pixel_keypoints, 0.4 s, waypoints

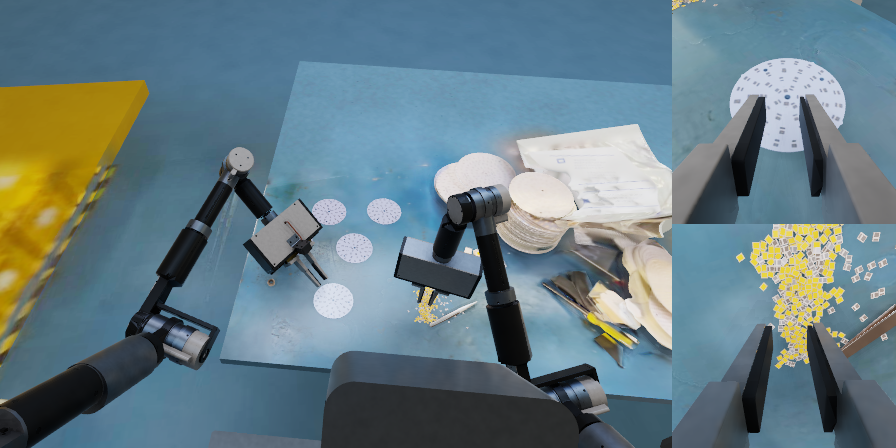R 191 160 960, -3 63 78, 95 26 -17, 16. L -37 118 984, 63 77 10, -64 58 -50, 16. Camera 883, 2 -63 -78

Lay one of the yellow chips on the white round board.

R600571511582613510595620511 L448516500480584502488572499
